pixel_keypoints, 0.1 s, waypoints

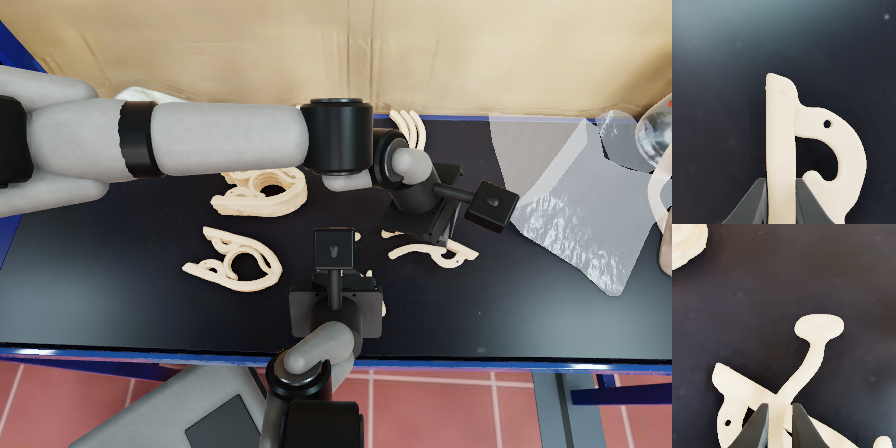R 4 60 533, 4 -47 88, 100 0 -4, 9. L 141 17 544, 47 57 68, -50 80 -33, 11. Camera 550, -3 -41 -91

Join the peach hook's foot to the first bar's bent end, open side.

R494656506492560503507560504 L567434509595529512601510505
